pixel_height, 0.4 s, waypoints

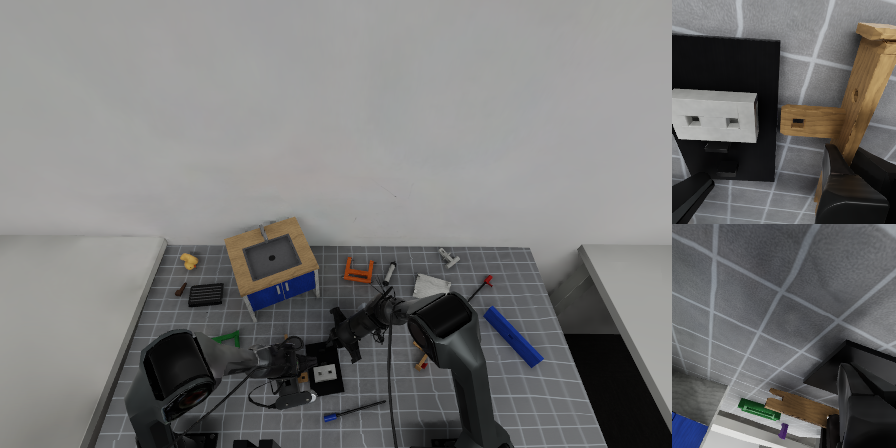R -13 944 349, -57 82 -3, 39 24 -89, 0. L -119 936 280, -7 97 25, -98 -3 -17, 8. Camera 965, 0 78 63, 100 0 0

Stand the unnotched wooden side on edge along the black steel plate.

R331344018500500499500 L293368027501504498492
